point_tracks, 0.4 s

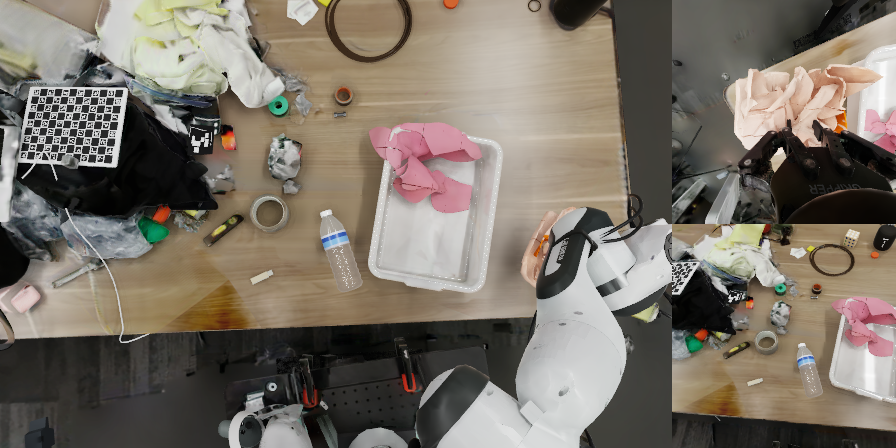R 517 72 1165, 0 10 99, -95 -31 3, 40. Camera 1352, 0 -10 -100
0: (609.8, 255.5, 1.045)
1: (595.5, 262.4, 1.164)
2: (567.9, 253.6, 1.165)

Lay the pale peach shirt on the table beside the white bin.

0: (601.7, 257.5, 1.110)
1: (580.2, 260.7, 1.229)
2: (571.5, 258.1, 1.230)
